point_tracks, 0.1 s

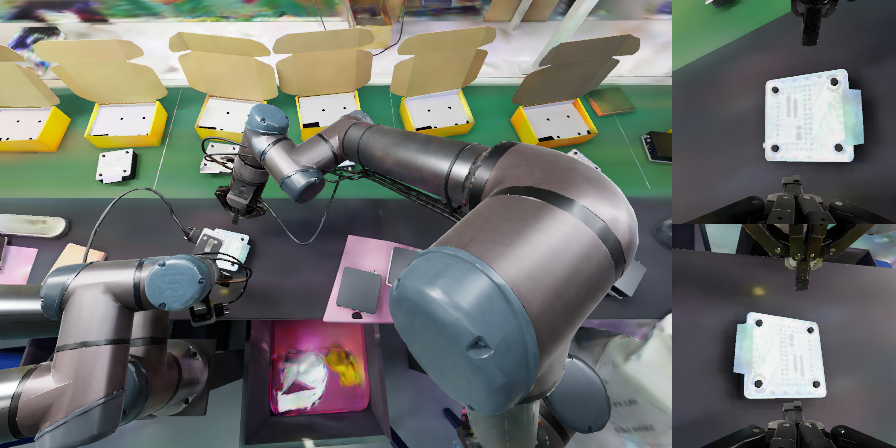R -262 -14 733, -44 59 68, -89 -39 -24, 0. L -313 114 676, -31 11 94, 89 39 25, 0. Camera 750, 0 -39 -92
0: (246.6, 187.5, 0.651)
1: (240.0, 220.1, 0.735)
2: (232.4, 217.0, 0.730)
10: (199.2, 273.9, 0.563)
11: (210.9, 272.3, 0.679)
12: (202.5, 269.4, 0.674)

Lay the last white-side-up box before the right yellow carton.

0: (244.7, 187.4, 0.653)
1: (238.5, 220.1, 0.736)
2: (231.0, 217.2, 0.731)
10: (198.5, 273.7, 0.563)
11: (209.7, 272.2, 0.679)
12: (201.4, 269.5, 0.674)
